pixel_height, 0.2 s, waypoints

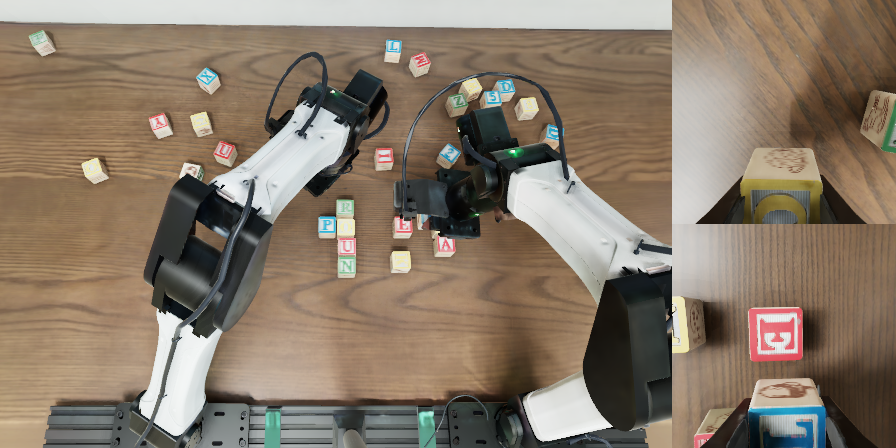R 165 721 261, -31 95 9, 0 -9 100, 30. L -22 731 341, -18 97 16, 65 -1 76, 30. Camera 787, 2 95 32, 100 -2 0

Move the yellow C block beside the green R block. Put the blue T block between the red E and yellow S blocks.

R422224028490501500483 L316183024495499503485
